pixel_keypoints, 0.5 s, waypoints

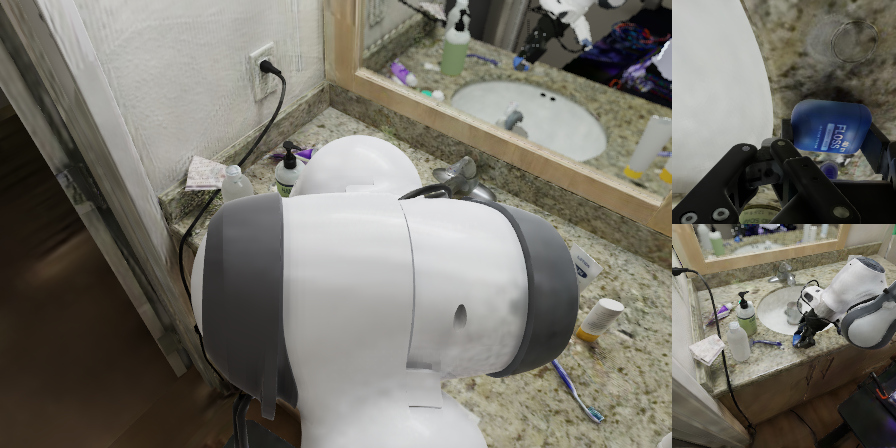R -58 99 953, -15 30 94, -89 37 -26, 54. Camera 813, -1 -65 -76

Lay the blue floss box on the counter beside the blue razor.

R472552510486559511446586506
